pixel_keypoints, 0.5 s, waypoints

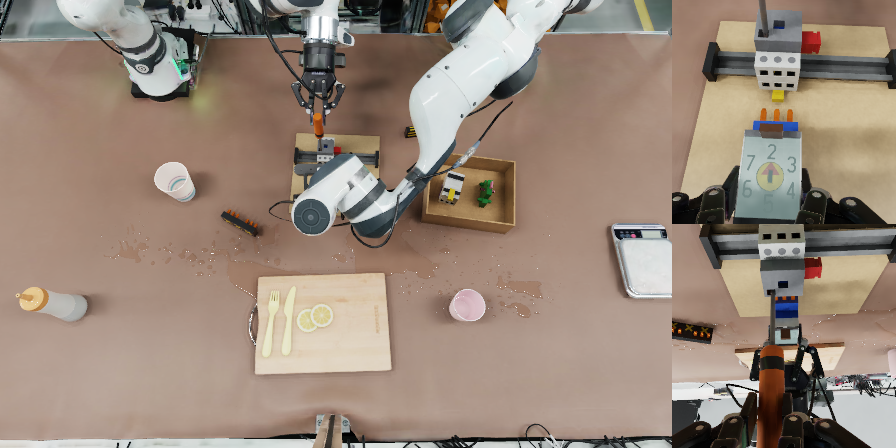R -43 -255 991, -3 97 24, 100 4 -3, 22. L -35 -71 1086, 2 -17 99, 100 2 -2, 46. Camera 1056, -1 -34 -94

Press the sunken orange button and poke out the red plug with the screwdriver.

R483266493477343493485343494 L485469501502461501472461501
